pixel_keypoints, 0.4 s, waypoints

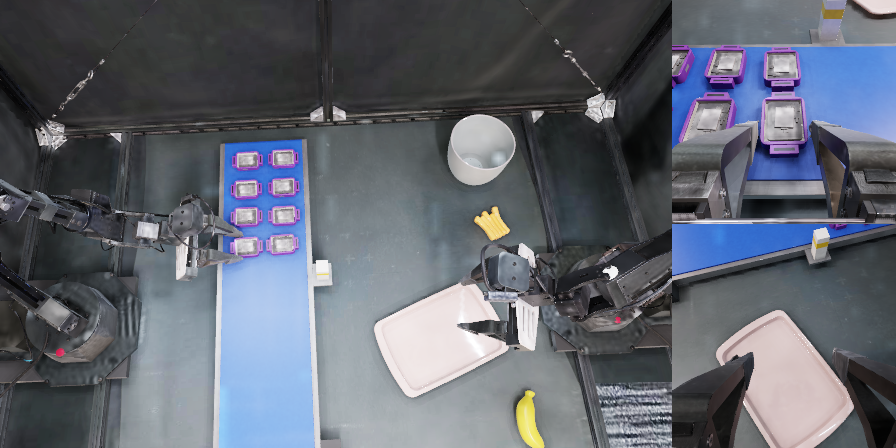R 202 124 858, -73 18 65, 15 -89 42, 62. L -187 41 1036, 86 15 49, 6 92 -38, 40. Camera 1019, 0 -39 -92

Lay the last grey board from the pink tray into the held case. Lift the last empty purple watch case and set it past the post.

R701610506626661507630582508 L338521502401561500401508505
